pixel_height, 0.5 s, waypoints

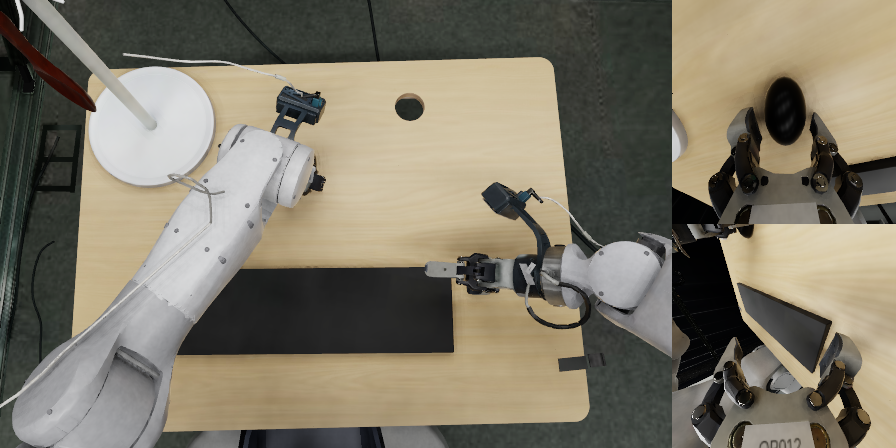R 151 798 80, -78 61 10, 62 79 1, 111. L -73 863 245, 7 97 23, 94 1 -33, 70. Camera 873, -1 98 19, 100 1 0

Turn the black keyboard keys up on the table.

R445272075500500500499 L283175065503495493540
